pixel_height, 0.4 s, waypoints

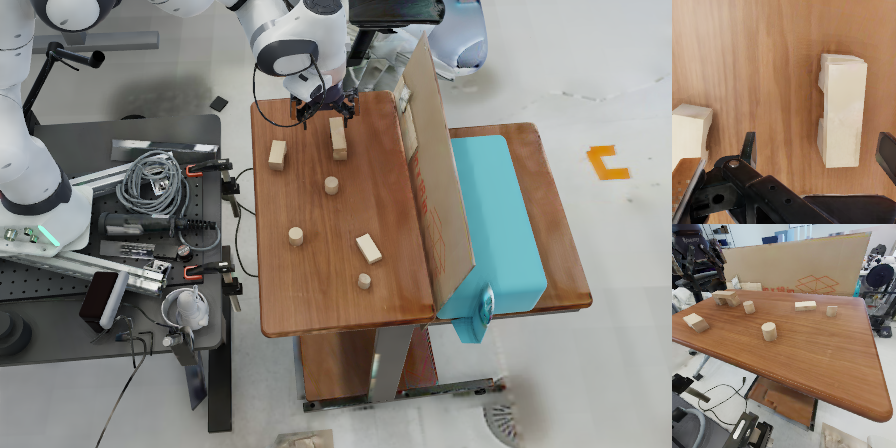R -24 1149 929, 0 100 0, 100 0 7, 85. Camera 1226, 0 86 51, 100 0 0

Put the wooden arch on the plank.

R276139071500513501504
